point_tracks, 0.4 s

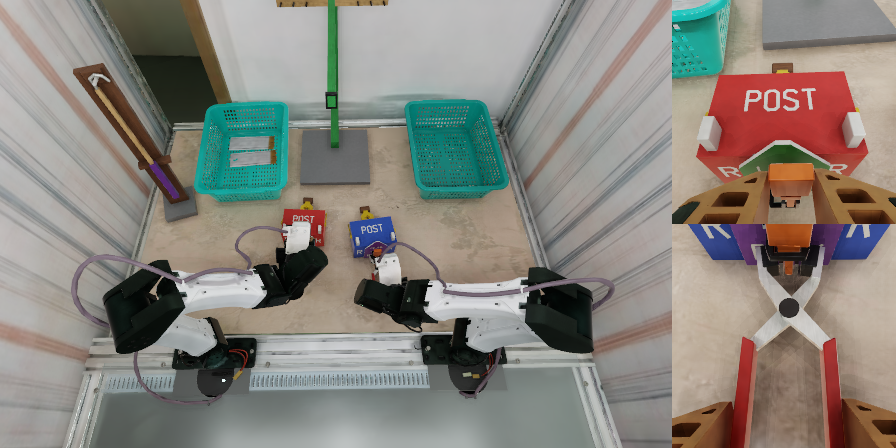R 124 164 956, -9 -10 99, 98 -16 7, 52. L -89 44 958, 5 -53 85, 100 5 -3, 19. Camera 950, -1 -49 -87
0: (395.1, 301.2, 0.837)
1: (370.1, 289.3, 0.953)
2: (396.9, 284.5, 0.958)
10: (295.4, 269.9, 0.856)
11: (309.3, 241.1, 0.957)
12: (294.4, 240.4, 0.958)

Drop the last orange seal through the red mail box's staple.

0: (395.1, 301.2, 0.837)
1: (370.3, 289.2, 0.953)
2: (396.7, 284.6, 0.958)
10: (292.9, 270.3, 0.855)
11: (304.7, 240.1, 0.955)
12: (292.1, 239.8, 0.955)
